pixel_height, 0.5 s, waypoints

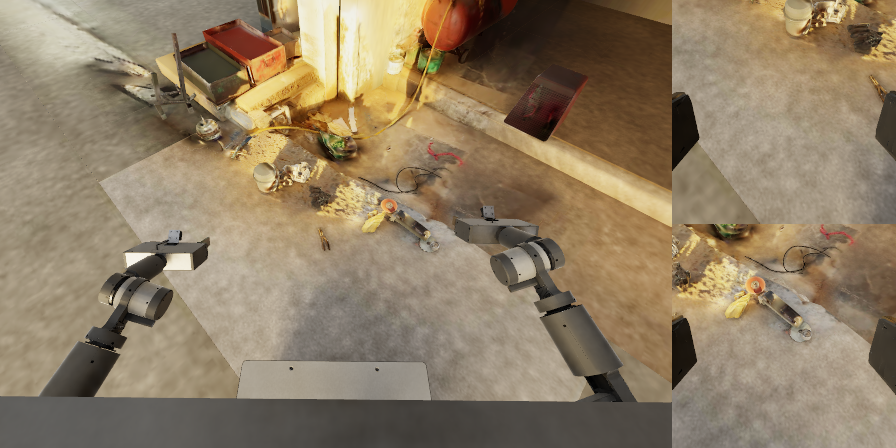R 388 670 459, 1 70 72, 100 0 -1, 86. L -413 711 413, -4 68 73, 100 4 1, 86. Base. Camera 1244, 0 83 56, 100 0 0

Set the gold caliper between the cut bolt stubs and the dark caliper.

R472221574500500500500 L190242533500500500500 B524497477
